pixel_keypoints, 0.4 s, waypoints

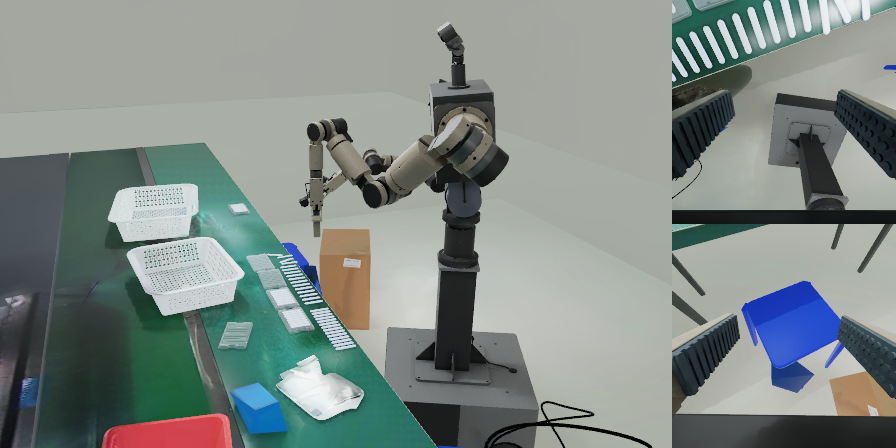R -99 -95 2647, -75 58 31, 14 -33 94, 76. L -59 25 1981, 0 94 34, -4 -34 94, 75. Base. Head 0 36. Camera 832, 0 -94 -34

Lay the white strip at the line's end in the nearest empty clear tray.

R498439500 L481456500481504500481520500 B519501486
